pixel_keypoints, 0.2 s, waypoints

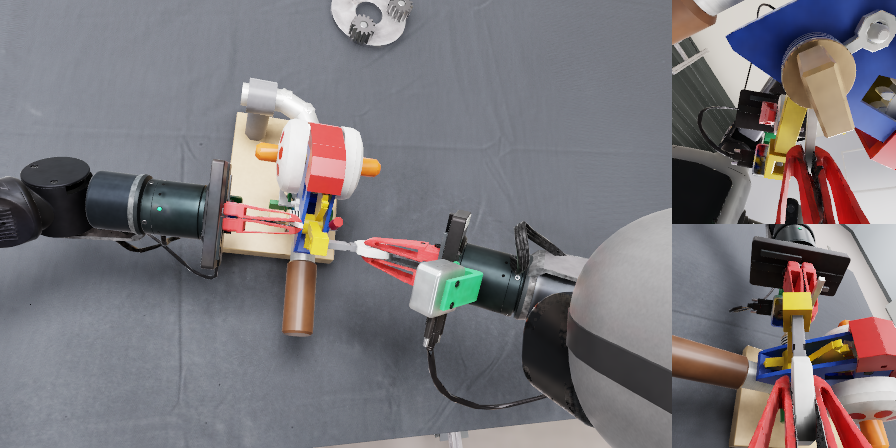R 43 28 522, -92 -24 30, 17 -96 -23, 9. L -49 -1 525, 99 11 7, 11 -99 -3, 3. Camera 700, 24 -32 -92

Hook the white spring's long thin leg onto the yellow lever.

R657587498537553497541526500 L336479500454486500452512500
